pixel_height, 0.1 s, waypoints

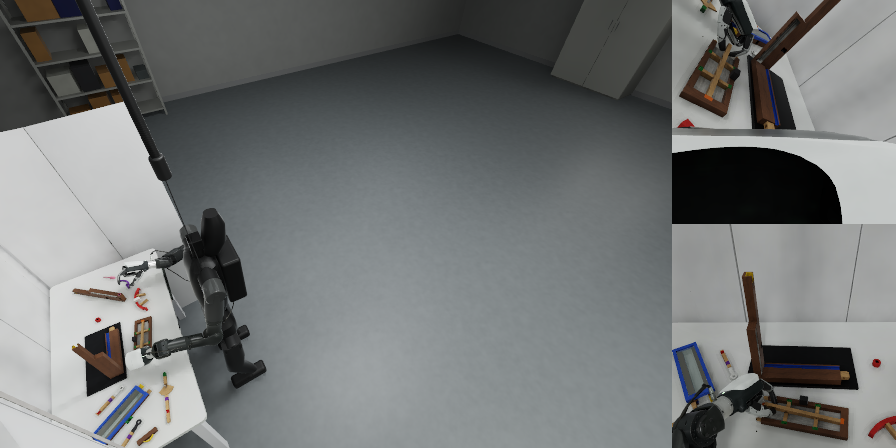R -1161 1528 1024, -3 26 -96, -67 -72 -17, 43, tips -61 120 175, -55 187 167, -41 122 106, -58 127 97, -85 124 93. L -1003 1671 718, -26 78 57, -92 -2 -39, 9, tips -6 139 181, -6 167 177, 5 124 115, 24 130 113, 45 130 116. Camera 1692, 0 72 70, 100 0 0

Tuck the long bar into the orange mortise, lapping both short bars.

R125284164500500500507t500501500i500499500 L142351017502500500491t500499500i500500500
